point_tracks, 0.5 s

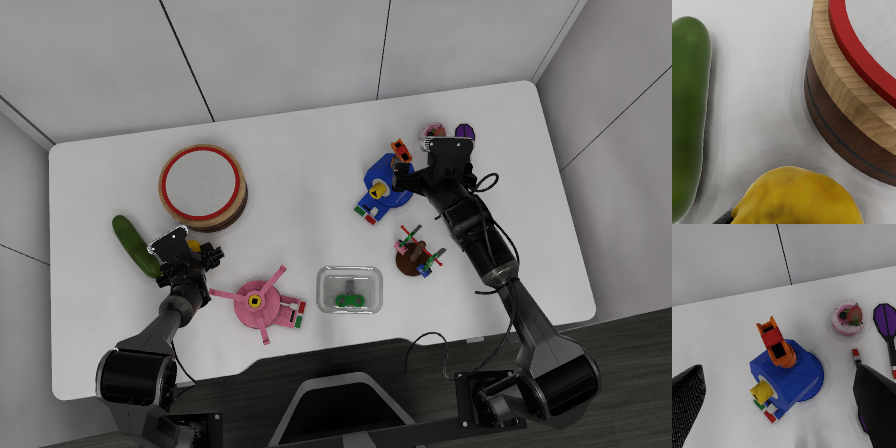R 156 -109 1032, -18 -48 86, 98 -1 20, 89. L -318 72 1241, -24 -22 95, 89 -44 12, 63. Camera 1257, 0 -27 -96
0: (445.2, 192.6, 0.929)
1: (393.4, 163.8, 1.021)
2: (450.5, 164.2, 1.043)
10: (190.1, 273.7, 1.127)
11: (207.8, 248.6, 1.246)
12: (172.8, 265.8, 1.236)

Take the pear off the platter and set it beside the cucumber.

0: (445.2, 192.6, 0.929)
1: (393.2, 163.8, 1.021)
2: (450.7, 164.2, 1.043)
10: (191.5, 274.0, 1.137)
11: (206.3, 250.9, 1.256)
12: (175.3, 265.9, 1.246)
